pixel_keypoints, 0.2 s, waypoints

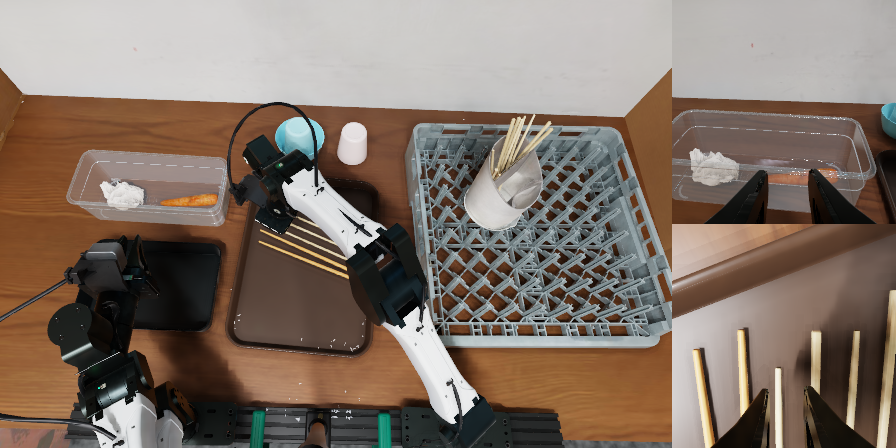R -131 -8 915, -24 32 92, 42 -81 40, 15. L -342 31 695, -4 -86 51, 100 -2 5, 19. Camera 869, 3 -43 -90

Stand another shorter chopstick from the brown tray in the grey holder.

R448467507436508504446486507 L281631501311527501284528500
